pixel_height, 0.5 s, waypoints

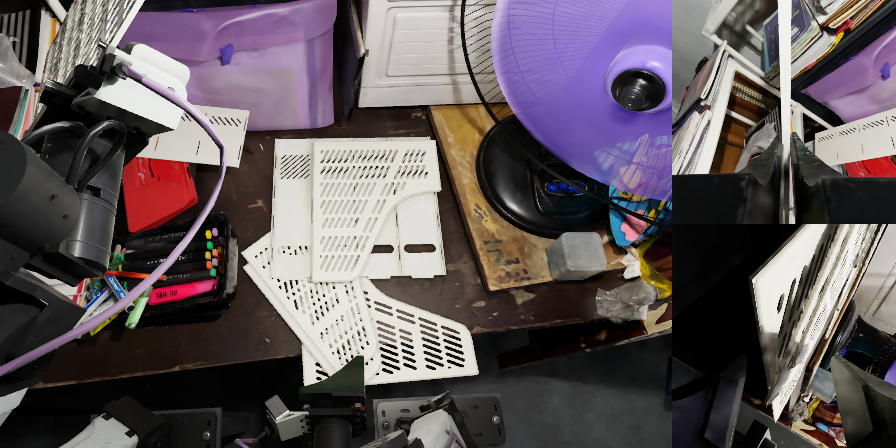R 35 812 52, 4 47 88, -6 -88 47, 69. L -232 345 286, -5 1 100, 70 71 3, 5. Camera 821, 0 93 37, 100 0 0

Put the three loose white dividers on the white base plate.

R347366006500495508501 L088078476500500500495
